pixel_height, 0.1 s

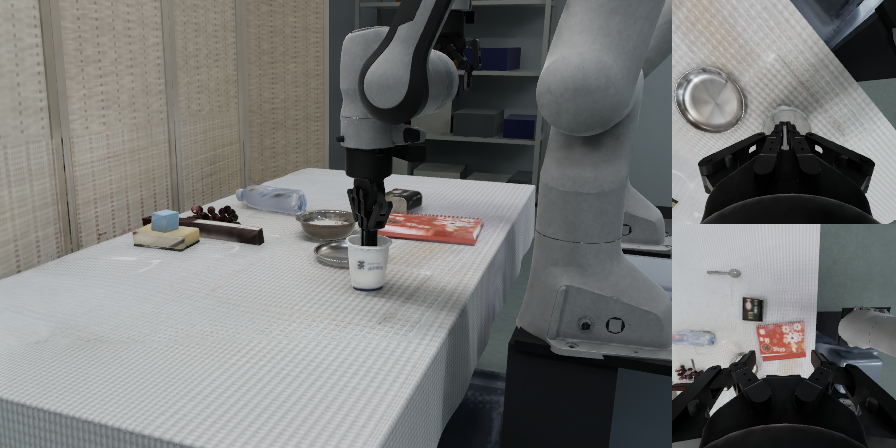R 232 99 1492, 1 100 -1, 91 -1 -41, 85. L 55 318 1077, 2 100 -1, 37 -1 -93, 5. Camera 399, 0 26 97, 100 0 0

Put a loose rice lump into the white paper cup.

L369246072500501502495
